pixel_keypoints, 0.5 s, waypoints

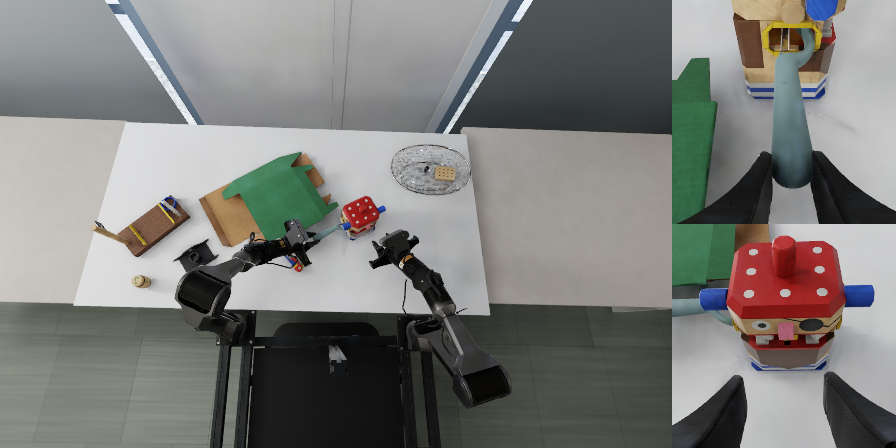R 145 53 974, -41 -42 81, 87 -45 21, 45. L -75 51 1054, 71 -16 68, 46 85 -28, 24. Camera 1108, 3 -32 -95

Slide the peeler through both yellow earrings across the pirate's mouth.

R568554501538531502553519499 L465521512494515514492508508
